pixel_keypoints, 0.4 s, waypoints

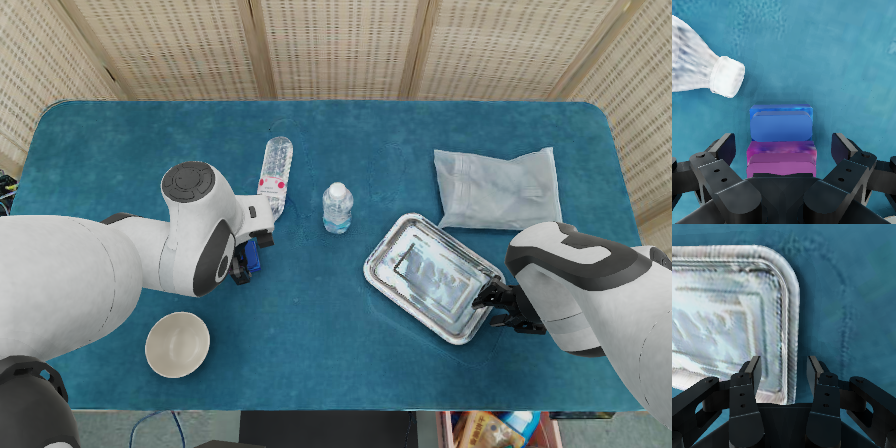R 298 171 821, -38 34 86, 74 67 6, 42. L -192 62 859, 0 36 93, 26 90 -35, 85. Camera 867, 0 -36 -93

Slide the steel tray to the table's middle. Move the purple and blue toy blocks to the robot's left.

R697617513638616513663649512 L394522534412586530404517529
